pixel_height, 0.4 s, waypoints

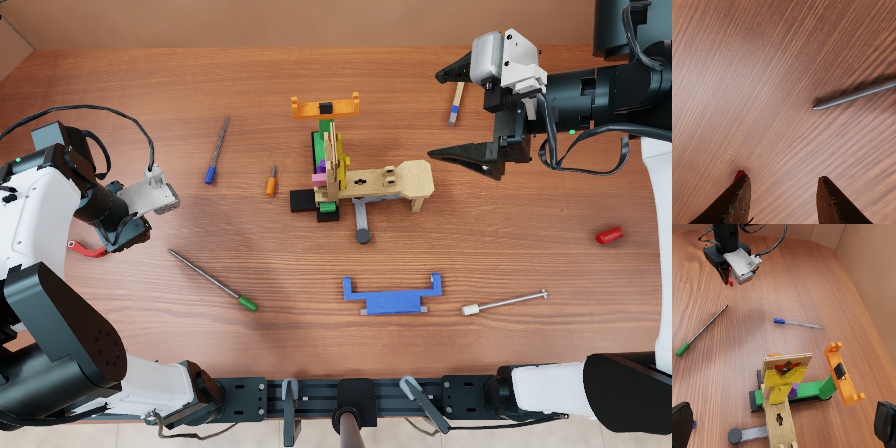R 120 402 261, -85 48 20, 14 -17 98, 91. L -347 695 216, 1 100 3, 57 2 -82, 34. Camera 787, 0 95 31, 100 0 0

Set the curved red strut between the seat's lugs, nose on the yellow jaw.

R448111396505500500501 L113232078484507515501
